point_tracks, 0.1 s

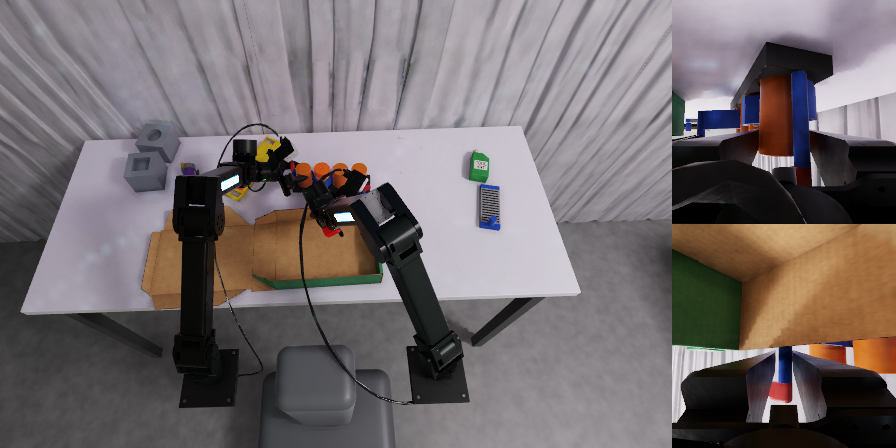R 71 -77 1121, 51 -34 79, -81 -50 30, 15. L -103 -155 1171, 83 -8 55, -37 -81 45, 46. Camera 1004, -2 -50 -87
0: (340.0, 209.9, 1.026)
1: (366.1, 199.8, 1.116)
2: (355.8, 193.9, 1.126)
10: (263.9, 172.5, 1.105)
11: (297.8, 163.9, 1.185)
12: (305.2, 180.6, 1.156)

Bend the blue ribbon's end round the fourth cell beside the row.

0: (341.0, 208.2, 1.029)
1: (364.4, 197.0, 1.122)
2: (358.6, 193.6, 1.127)
10: (263.0, 174.6, 1.110)
11: (298.4, 172.3, 1.185)
12: (300.8, 177.3, 1.176)
